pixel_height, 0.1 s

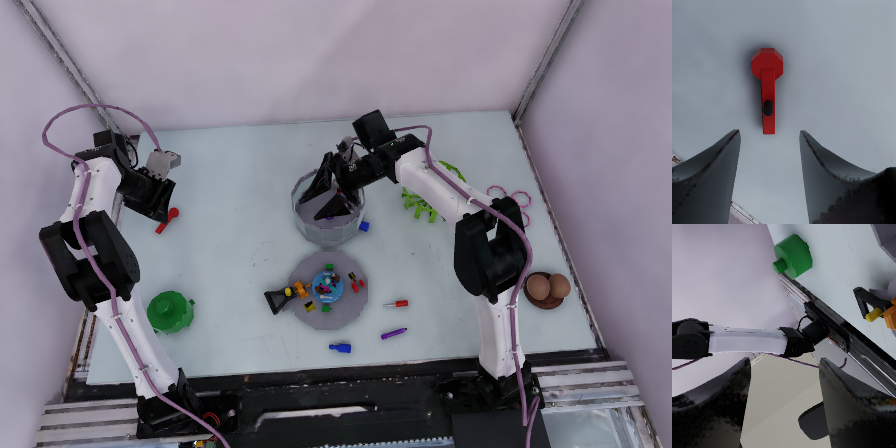R -59 728 456, -86 50 -12, 52 82 -26, 46. L -453 866 522, 15 95 27, 88 0 -47, 41. Camera 923, -1 87 49, 100 1 0

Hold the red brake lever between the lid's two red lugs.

R312205195500500500501 L159214053500499500501
